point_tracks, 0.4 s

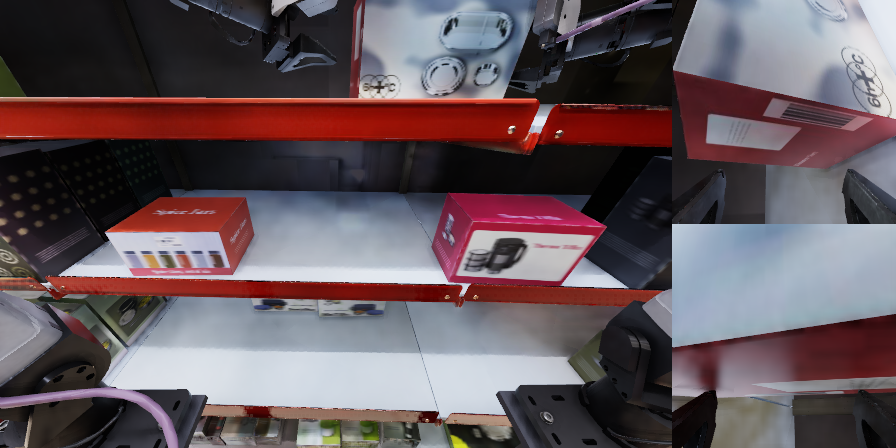R 299 -305 401, -77 -15 61, 1 -97 -23, 70. L -12 -282 323, 81 -9 57, -4 98 20, 61. Camera 691, 1 -85 -53
0: (597.3, 32.7, 0.327)
1: (494.4, 85.2, 0.411)
2: (503.3, 29.1, 0.391)
10: (241.9, -9.0, 0.254)
11: (327.2, 64.4, 0.331)
12: (328.8, 1.6, 0.315)

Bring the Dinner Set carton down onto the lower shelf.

0: (599.1, 33.5, 0.326)
1: (495.3, 86.3, 0.408)
2: (504.0, 28.8, 0.386)
10: (260.7, 7.5, 0.277)
11: (337.2, 69.2, 0.354)
12: (336.2, 11.1, 0.338)
